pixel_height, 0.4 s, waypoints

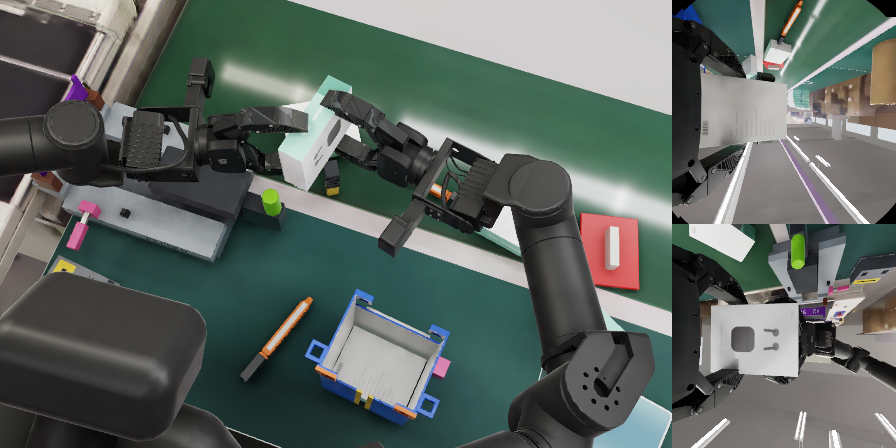R -25 906 489, -86 4 51, -3 -100 2, 98. L -16 901 440, 100 -4 0, -4 -100 1, 108. Camera 1200, 0 94 34, 100 0 0

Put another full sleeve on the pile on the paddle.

R318112294500500500496 L325144296500500500500
